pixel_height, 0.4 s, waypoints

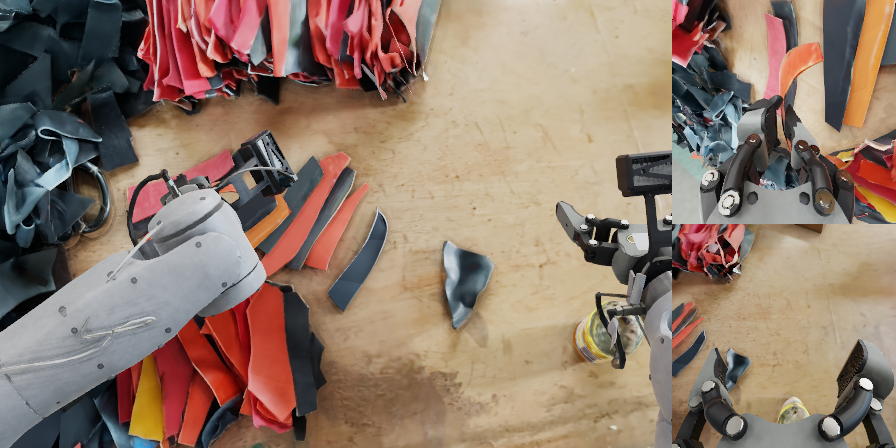R 297 821 260, -10 57 81, 99 2 12, 121. L -174 944 290, -22 86 46, 47 50 -73, 2. Camera 1025, 0 96 27, 100 0 0

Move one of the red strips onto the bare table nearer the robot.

L283292107488506492498
